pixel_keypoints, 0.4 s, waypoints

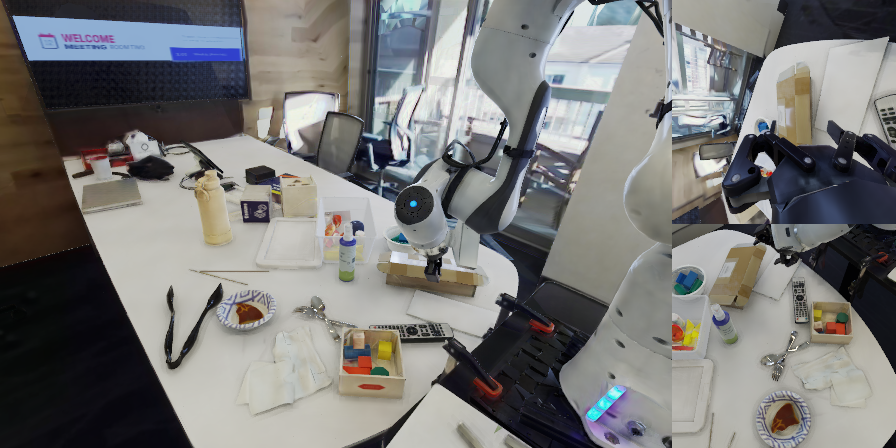R 272 87 881, 40 35 85, -21 94 -29, 87. Camera 642, 2 -89 -46

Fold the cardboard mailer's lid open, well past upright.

R590554582600539571596595580
